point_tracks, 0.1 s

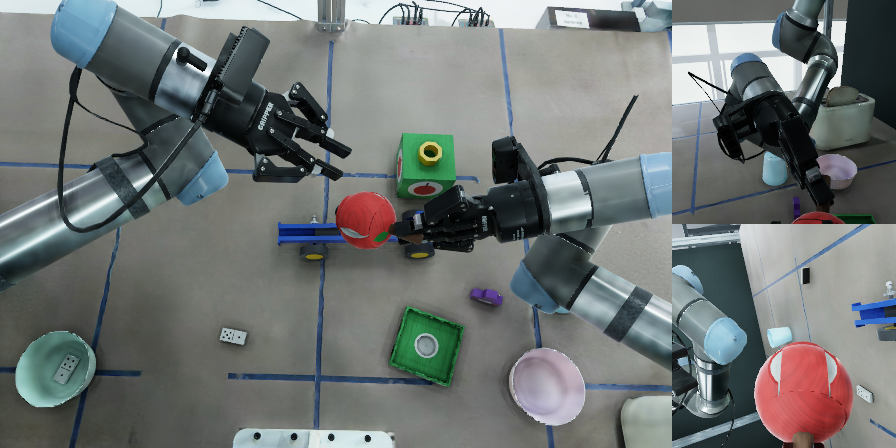R 95 11 594, -95 19 25, 31 52 80, 16. L 0 -79 548, 86 41 31, -30 89 -33, 29. Camera 807, 1 -35 -94
0: (497.4, 215.0, 0.564)
1: (403.1, 225.3, 0.580)
2: (407.9, 238.6, 0.608)
10: (248.0, 114.7, 0.511)
11: (329.9, 178.0, 0.540)
12: (341.8, 145.0, 0.556)

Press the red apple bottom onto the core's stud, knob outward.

0: (490.1, 241.5, 0.565)
1: (401.1, 257.2, 0.612)
2: (406.7, 266.9, 0.622)
10: (247.8, 114.8, 0.511)
11: (329.8, 177.9, 0.540)
12: (341.6, 145.2, 0.556)
